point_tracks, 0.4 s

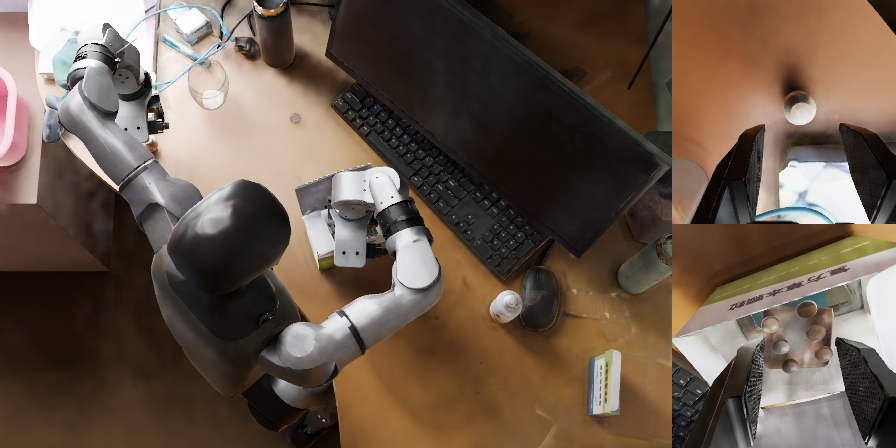R 25 4 1491, -1 29 96, -100 -3 0, 40. L -327 -157 1564, 2 50 87, -99 12 -4, 45. Camera 1528, 0 -27 -96
0: (353.4, 203.5, 1.376)
1: (369.9, 226.8, 1.491)
2: (332.6, 225.6, 1.491)
10: (128.1, 87.2, 1.460)
11: (124.5, 133.6, 1.562)
12: (162.8, 129.2, 1.565)

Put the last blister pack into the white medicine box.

0: (352.4, 210.7, 1.421)
1: (365.9, 231.4, 1.536)
2: (336.4, 230.6, 1.536)
10: (133.5, 100.3, 1.495)
11: (128.5, 144.8, 1.597)
12: (166.9, 140.7, 1.601)
